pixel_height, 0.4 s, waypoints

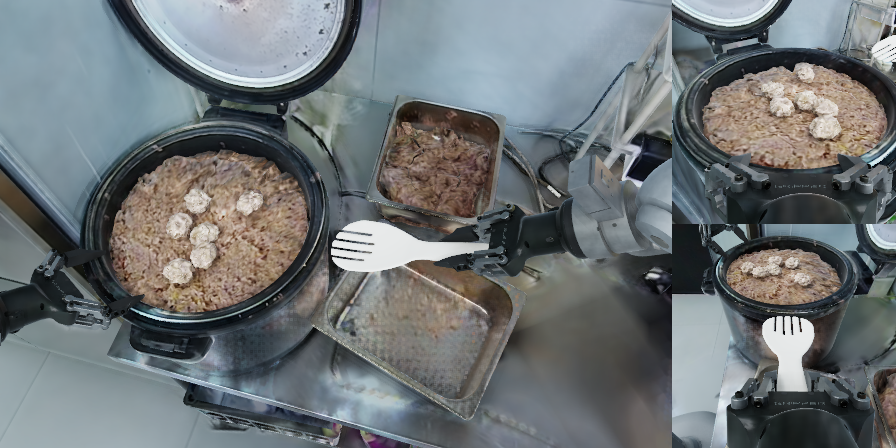R 148 603 317, -68 70 20, 30 1 96, 33. L -317 670 317, 57 56 60, 72 0 -69, 102. Camera 951, 0 86 51, 100 0 0

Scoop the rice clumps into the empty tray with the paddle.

R439236371501497499467
